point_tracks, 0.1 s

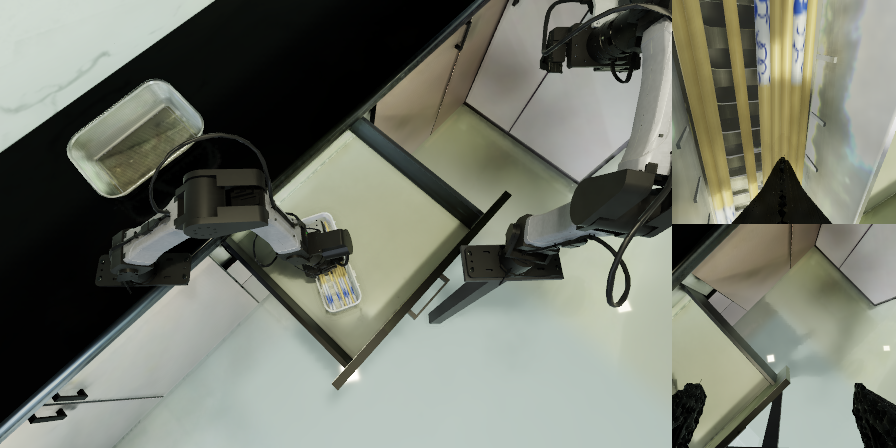R 412 -284 727, -2 -9 100, 100 -2 2, 94. L -10 100 1083, 31 23 92, 88 -44 -19, 0. Camera 894, -1 -36 -93
0: (619.1, 37.7, 0.607)
1: (539.0, 62.4, 0.726)
2: (603.4, 61.8, 0.728)
10: (315.7, 254.8, 0.973)
11: (335.6, 260.8, 1.081)
12: (328.8, 264.0, 1.085)

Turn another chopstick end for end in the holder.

10: (314.0, 256.7, 0.982)
11: (332.6, 262.8, 1.092)
12: (325.9, 265.9, 1.095)
